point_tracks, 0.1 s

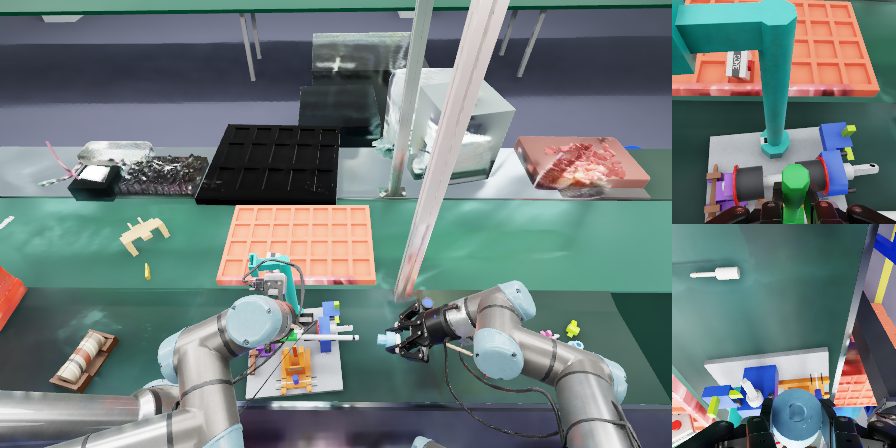R 133 278 855, -70 44 56, -9 73 -67, 40. L -109 223 836, 6 26 96, 100 -2 -5, 20. Camera 974, 0 -68 -73
0: (434.9, 326.7, 0.788)
1: (391.5, 328.8, 0.876)
2: (392.0, 352.9, 0.835)
10: (278.2, 319.9, 0.720)
11: (297.7, 319.9, 0.835)
12: (280.6, 319.9, 0.837)

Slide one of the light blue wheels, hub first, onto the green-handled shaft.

0: (431.2, 327.1, 0.789)
1: (388.4, 337.1, 0.863)
2: (388.5, 345.1, 0.850)
10: (282.0, 318.6, 0.719)
11: (296.4, 318.9, 0.834)
12: (287.8, 318.7, 0.835)
